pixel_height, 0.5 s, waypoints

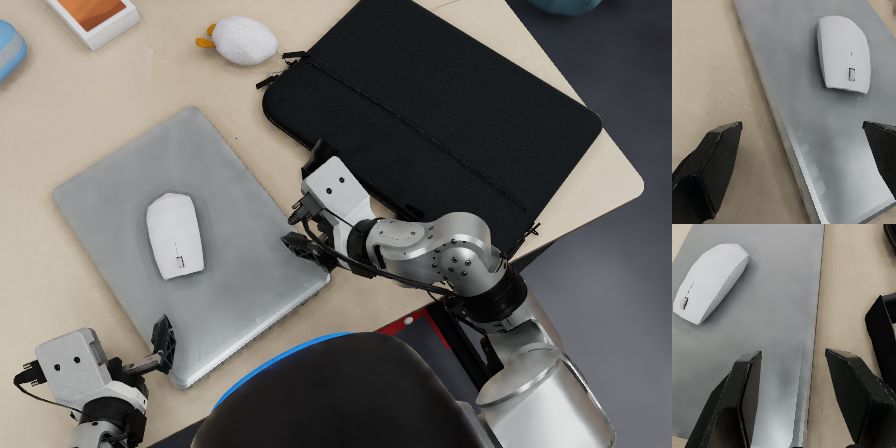R -42 633 254, -69 60 41, 64 24 73, 41. L -227 631 125, -12 56 82, 93 -24 29, 80. Camera 695, 0 93 38, 100 0 0

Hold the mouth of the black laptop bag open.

R341209051514496484499 L061326050503504528500
